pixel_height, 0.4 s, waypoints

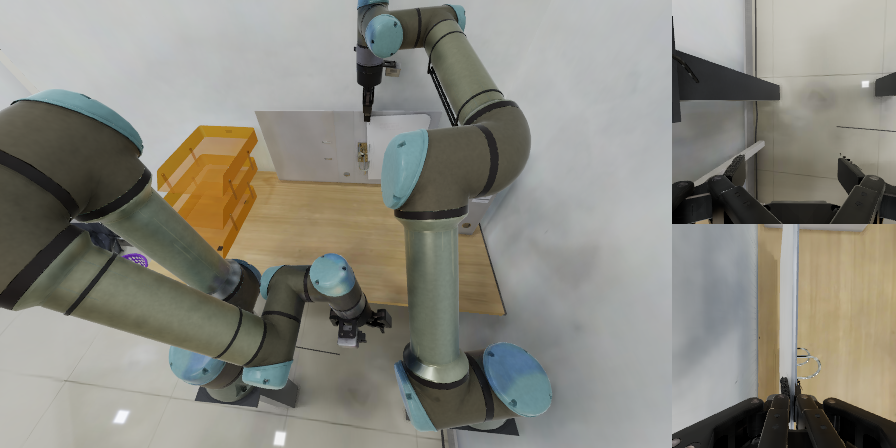R 85 439 818, 1 100 4, -12 4 -99, 4. L 48 714 214, 25 97 -4, -96 25 12, 88. Camera 771, -4 77 63, 100 5 0

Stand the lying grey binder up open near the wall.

R367119324499500500512 L366328056500500499500
